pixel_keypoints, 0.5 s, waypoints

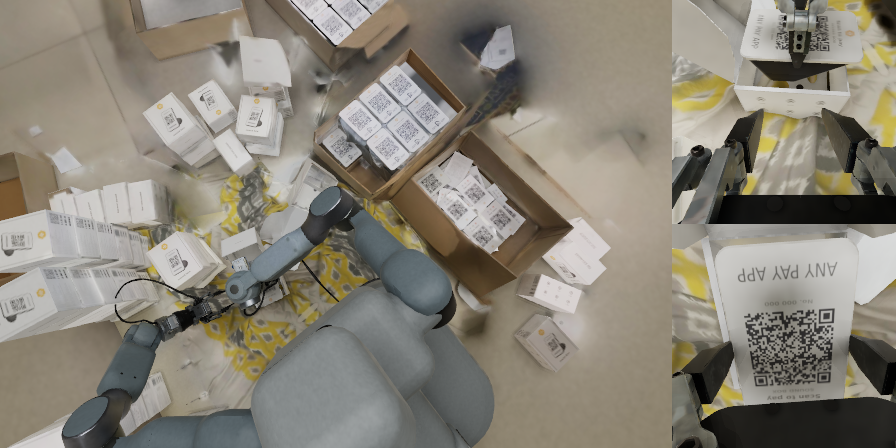R -264 219 1289, 1 14 99, 92 -40 4, 92. L -384 265 1250, 67 -28 68, 48 87 -11, 50. Camera 1424, 0 -13 -99

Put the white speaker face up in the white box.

R421588511419592510437581509 L362632500399625499388595500
